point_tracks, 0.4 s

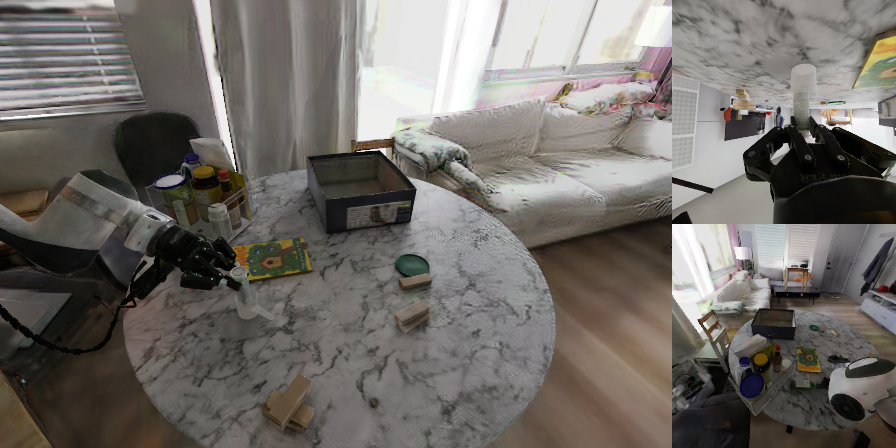R -196 113 664, 87 49 4, 27 -54 79, 28. Camera 573, 1 -82 -57
0: (185.7, 250.6, 0.660)
1: (232.3, 288.2, 0.645)
2: (244.4, 272.1, 0.683)

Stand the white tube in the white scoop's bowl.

0: (190.1, 257.2, 0.673)
1: (239.5, 289.1, 0.671)
2: (244.4, 282.3, 0.687)
